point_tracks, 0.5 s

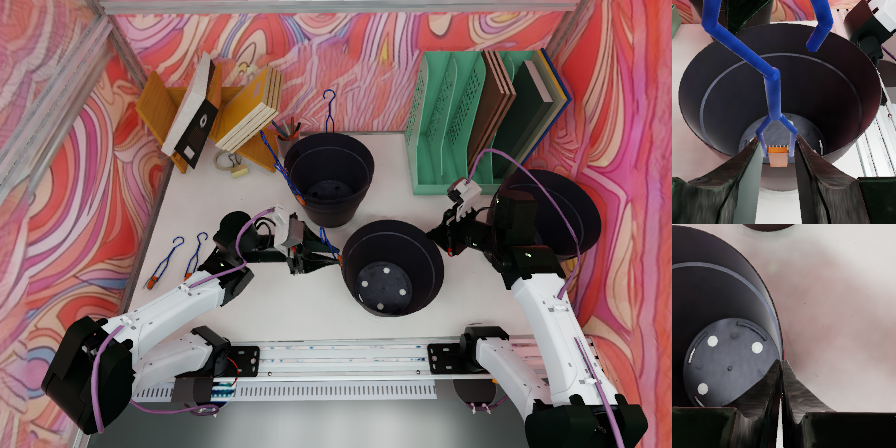R 220 22 754, -63 -28 73, 75 -46 48, 1. L -5 65 686, 100 -2 0, 1 87 -49, 23. Camera 849, -1 -50 -86
0: (479.7, 250.5, 0.666)
1: (427.9, 235.4, 0.749)
2: (433.4, 231.2, 0.759)
10: (277.0, 255.4, 0.686)
11: (333.7, 264.1, 0.675)
12: (333.5, 245.4, 0.696)

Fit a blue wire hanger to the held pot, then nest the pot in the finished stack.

0: (479.7, 250.5, 0.666)
1: (427.9, 235.2, 0.748)
2: (433.2, 231.2, 0.758)
10: (280.0, 262.3, 0.715)
11: (334.3, 267.8, 0.716)
12: (334.2, 259.9, 0.728)
